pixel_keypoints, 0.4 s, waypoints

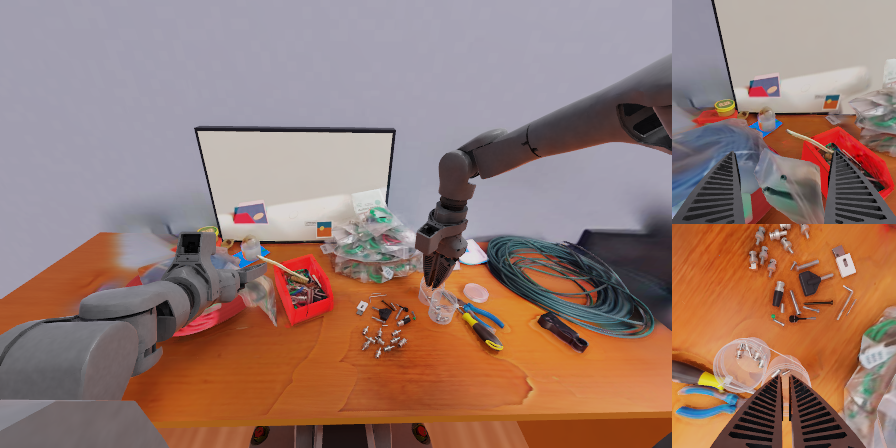R 265 165 744, -1 87 50, -61 -40 69, 9. L -230 100 627, 0 -3 100, 100 0 0, 119. Base. Camera 575, 1 -86 -50

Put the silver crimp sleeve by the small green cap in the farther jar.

R603523454600585457587575459 L378583500 B500500500
